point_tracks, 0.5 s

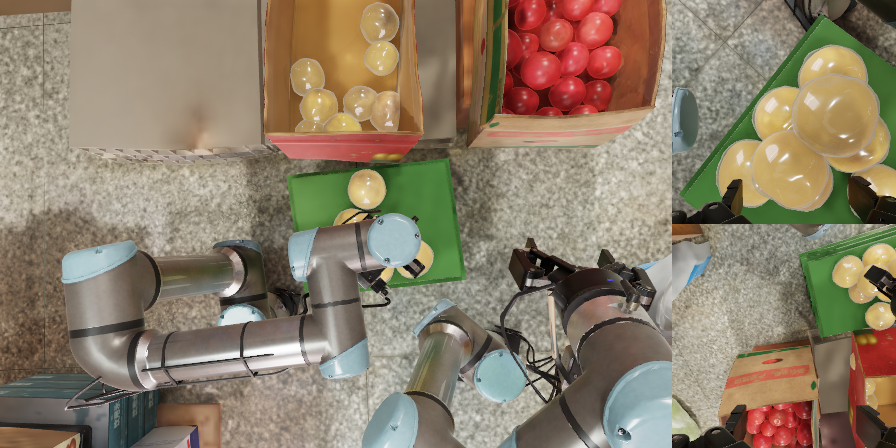R 294 34 667, 16 -39 91, -98 -15 11, 87. L 109 46 1036, 8 7 99, -72 -69 11, 86. Camera 1205, -9 -7 -99
0: (591.7, 299.0, 0.558)
1: (608.3, 257.3, 0.661)
2: (522.2, 243.9, 0.673)
10: (392.2, 245.0, 0.917)
11: (371.7, 228.8, 1.042)
12: (410.2, 265.5, 1.030)

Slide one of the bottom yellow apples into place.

0: (591.7, 299.0, 0.558)
1: (608.3, 257.2, 0.661)
2: (522.2, 243.9, 0.673)
10: (382.5, 211.9, 0.940)
11: (359.6, 205.8, 1.065)
12: (405.5, 229.9, 1.053)
